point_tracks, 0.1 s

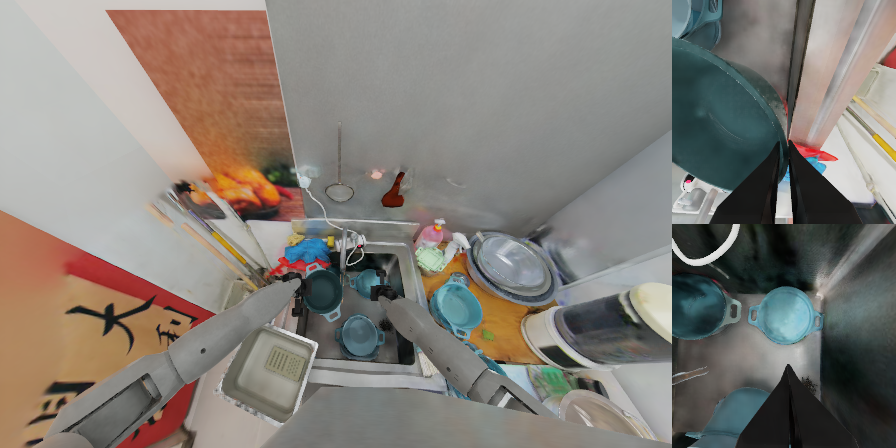R 209 331 937, 1 19 98, 100 1 -1, 0. L -145 287 825, 2 41 91, -100 4 0, 10. Base. Camera 1159, 0 -62 -79
0: (383.7, 294.7, 0.820)
1: (375.9, 290.4, 0.938)
2: (379.9, 290.5, 0.937)
10: (297.4, 286.7, 0.716)
11: (299.6, 289.6, 0.825)
12: (306.4, 289.3, 0.825)
base: (0.000, 0.000, 0.000)

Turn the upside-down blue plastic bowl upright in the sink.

0: (380.7, 293.7, 0.838)
1: (373.4, 289.2, 0.956)
2: (377.4, 289.3, 0.956)
10: (297.4, 286.7, 0.716)
11: (300.7, 289.6, 0.825)
12: (305.3, 289.4, 0.825)
